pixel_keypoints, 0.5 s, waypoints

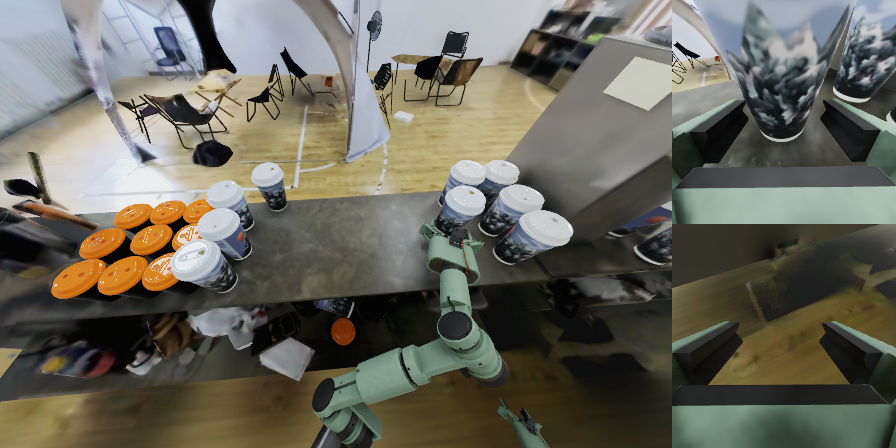R 810 836 870, 29 -10 95, 92 30 -24, 75. L 330 10 551, 42 -47 78, 89 35 -28, 73. Base. Camera 483, -1 -61 -79

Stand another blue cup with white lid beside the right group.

R691814500662761500685777500 L619556368637525386595504396
